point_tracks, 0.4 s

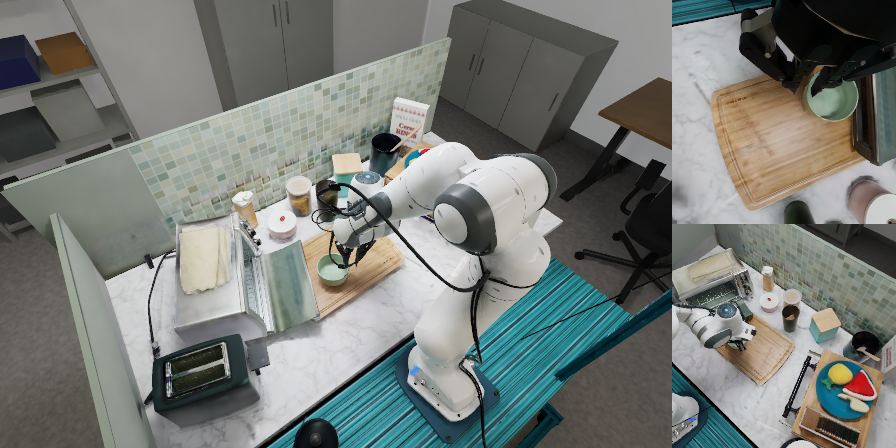R 50 136 1230, -9 66 75, -96 15 -25, 32. Camera 1100, 0 -65 -76
0: (355.2, 241.8, 1.140)
1: (357.9, 262.2, 1.236)
2: (343.5, 264.9, 1.223)

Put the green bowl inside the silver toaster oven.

0: (353.0, 242.0, 1.148)
1: (355.5, 262.6, 1.243)
2: (341.3, 265.2, 1.230)
